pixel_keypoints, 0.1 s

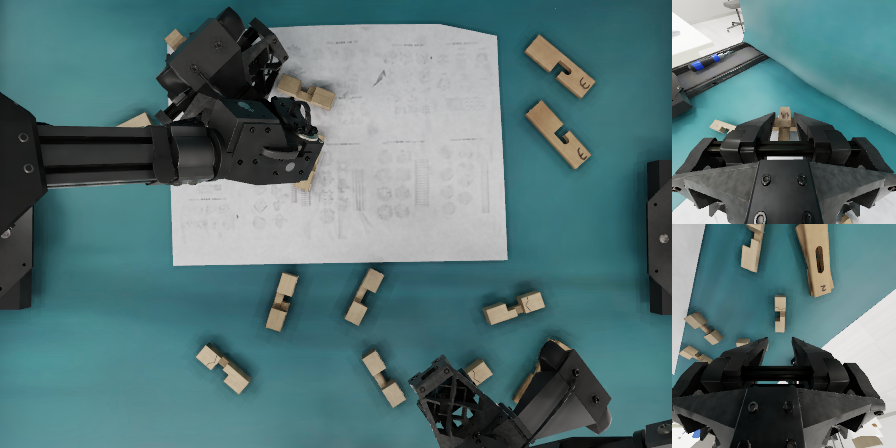R 137 210 626, 1 2 100, 60 80 -3, 39. L -171 -198 636, -64 -62 45, 71 -71 3, 31. Camera 698, 0 -2 -100

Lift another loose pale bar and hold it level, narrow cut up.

R647837500603743500637811500 L412326499371219499336269500
